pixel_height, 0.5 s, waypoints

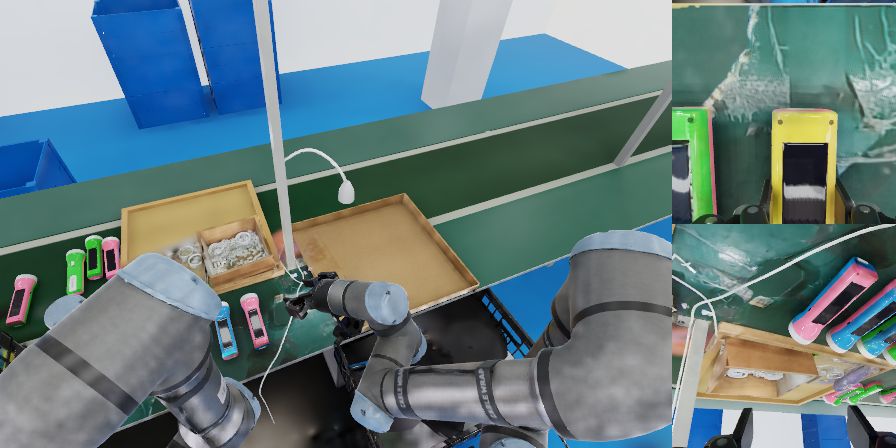R -89 755 496, -64 61 47, -62 -4 -79, 67. L -522 932 374, -2 100 5, -92 0 -39, 41. Camera 962, 1 72 70, 100 -1 0

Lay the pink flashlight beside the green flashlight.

R296292207500500500499 L130369032500500500519
